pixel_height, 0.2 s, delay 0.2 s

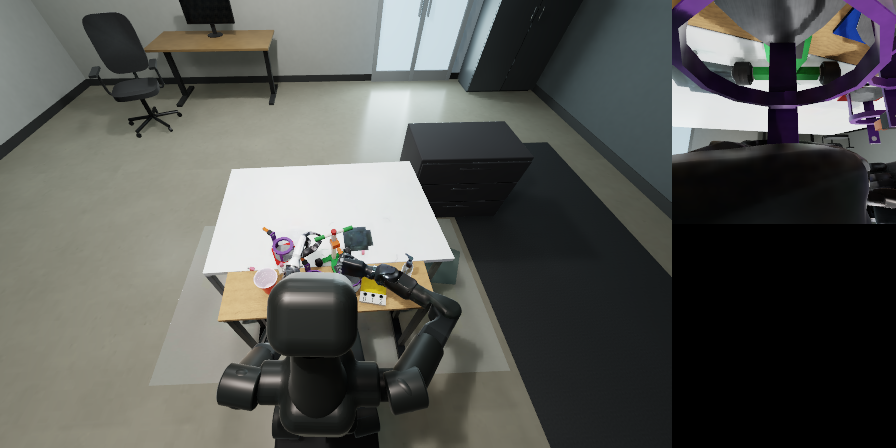R 28 985 604, -32 59 74, -92 0 -40, 20, tips -54 94 165, -58 134 178, -50 91 113, -69 94 108, -86 95 101. L -71 918 663, 91 18 38, -25 -49 84, 20, tips -5 119 151, -4 163 160, 16 107 102, 27 112 103, 43 113 105. Camera 1141, 0 78 63, 100 0 0

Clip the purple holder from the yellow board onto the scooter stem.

R341257155500500501480t500500500i500500500 L320238223500500500480
